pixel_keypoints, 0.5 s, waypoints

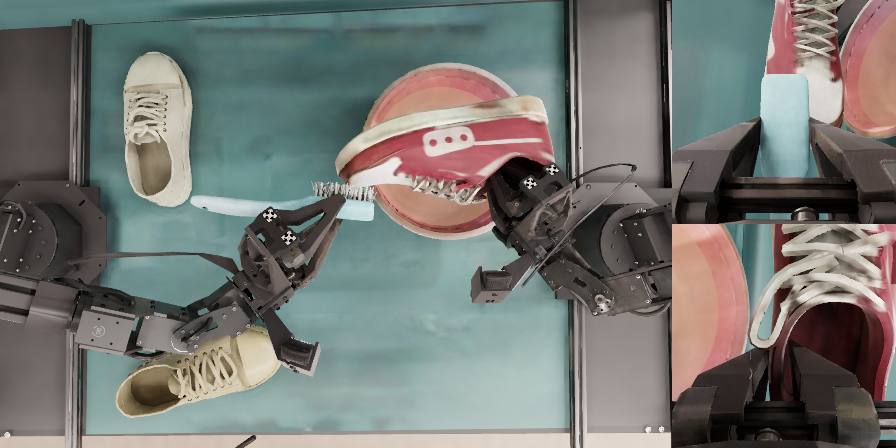R 195 -79 637, -52 -78 35, -7 -37 -93, 11. L 1 -14 560, 77 -61 20, 5 36 93, 31. Camera 854, 0 -3 -100

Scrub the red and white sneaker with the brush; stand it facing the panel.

R708517491644411484648399499 L424581534508489505508480557
